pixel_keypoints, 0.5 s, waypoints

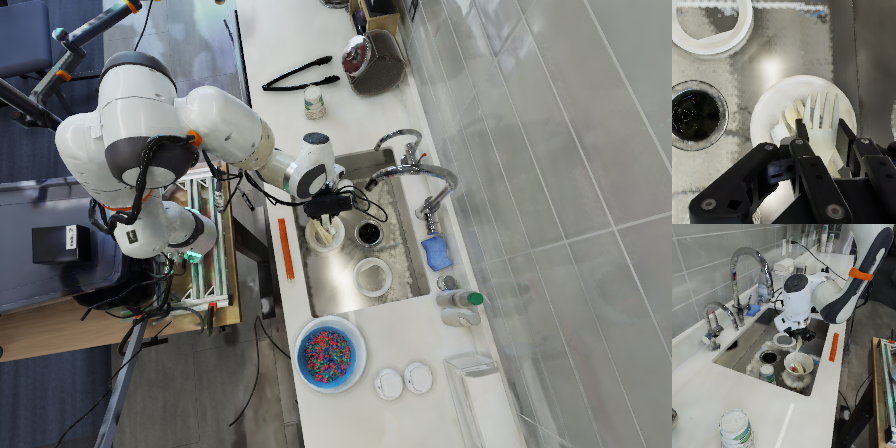R -35 -10 1078, 5 63 78, -99 16 -7, 27. Camera 1244, 0 -25 -97

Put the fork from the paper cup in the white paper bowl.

R489496560496529549490530551
